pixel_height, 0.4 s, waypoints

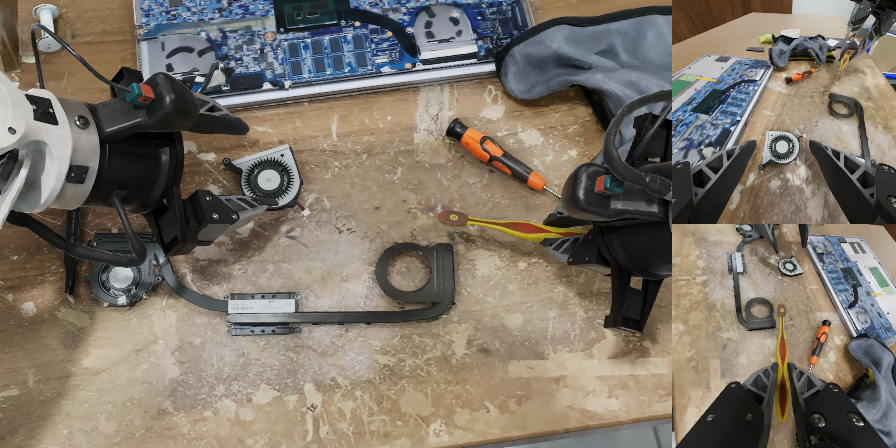R 169 733 306, -44 86 27, 19 -20 96, 12. L -71 747 371, 71 66 25, 33 0 -94, 66. Camera 790, 0 92 40, 100 0 0

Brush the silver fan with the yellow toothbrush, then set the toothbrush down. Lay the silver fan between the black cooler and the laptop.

R601277040501506501488 L212159069501500499501
